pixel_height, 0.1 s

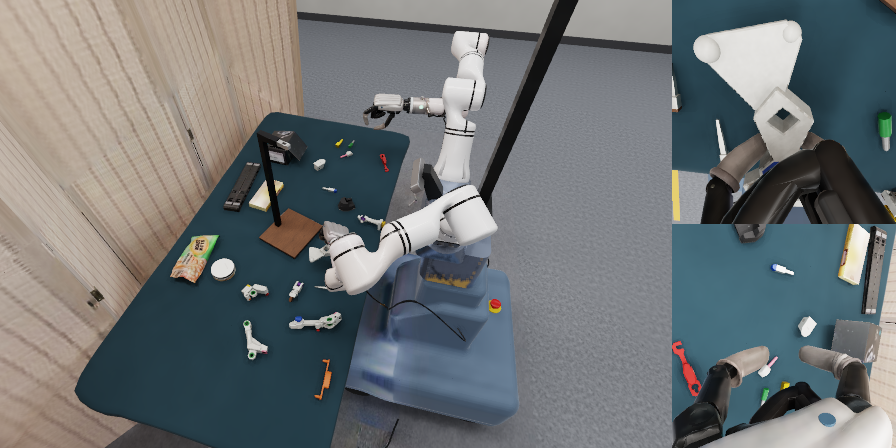R 128 815 1162, -54 82 -18, -84 -53 12, 26, tips 14 95 119, 4 121 150, -8 77 94, -25 82 78, -43 76 77. L -8 989 718, 15 99 2, 6 -3 100, 23, tips 18 95 116, 44 116 141, 34 76 79, 51 74 70, 61 81 51. Camera 1053, 0 76 64, 100 0 0

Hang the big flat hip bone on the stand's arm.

R371126238500500500508t500500500i500500500 L329241106510497511477i500500500
